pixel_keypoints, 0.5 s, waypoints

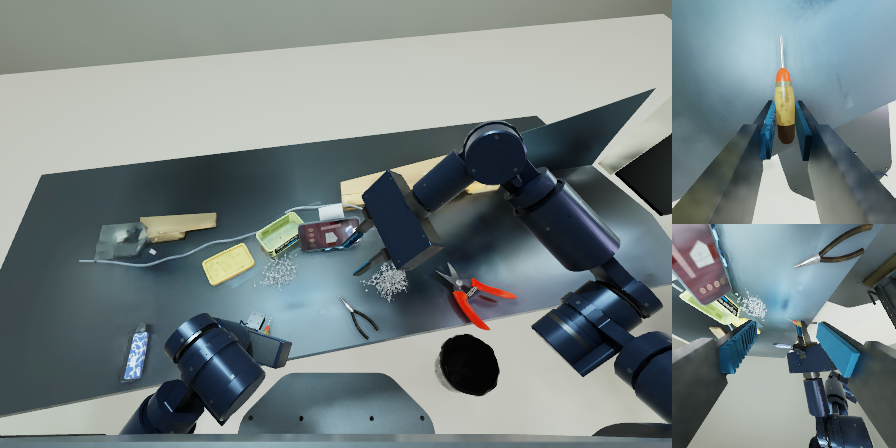R 36 63 620, -61 59 53, 33 80 -51, 57. L -157 251 676, 6 36 93, 96 24 -16, 17. Base. Head 0 57. Camera 720, 0 -54 -84

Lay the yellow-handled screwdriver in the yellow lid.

R562494500512526497525573502 L394643454422655462413649460 B500500500 E500500
